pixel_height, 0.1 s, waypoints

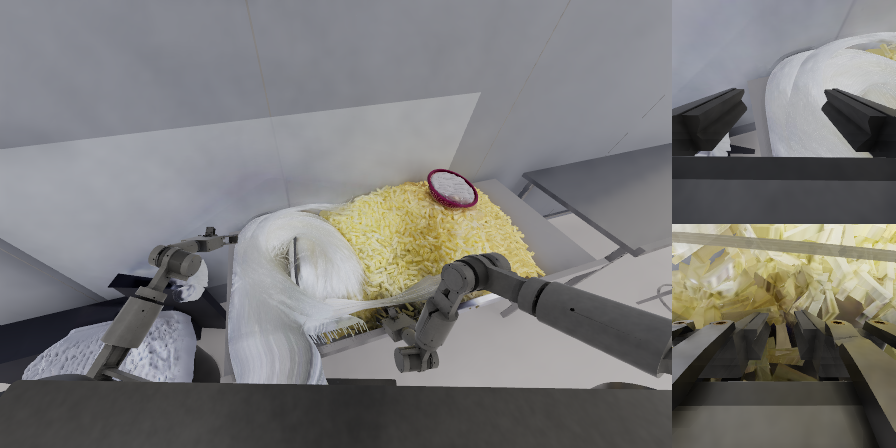R 196 967 383, -18 73 66, 95 -4 30, 25. L -456 732 595, 2 68 74, 100 -1 -1, 74. Base. Camera 989, 0 74 67, 100 0 0

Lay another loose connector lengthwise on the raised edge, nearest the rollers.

R383311020500500499478 L226237259500500500500 B500500500
